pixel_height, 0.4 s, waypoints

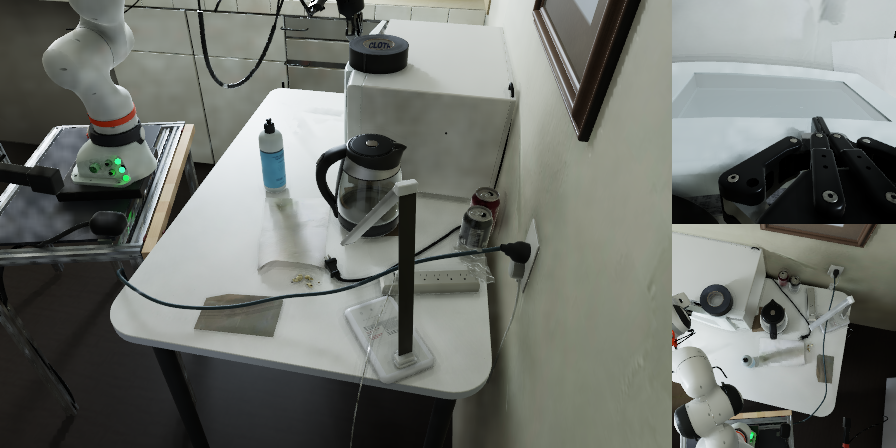R 66 518 1418, 20 97 13, 22 -17 96, 0. Camera 795, 0 64 76, 100 0 0

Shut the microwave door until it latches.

R369050277500499497500
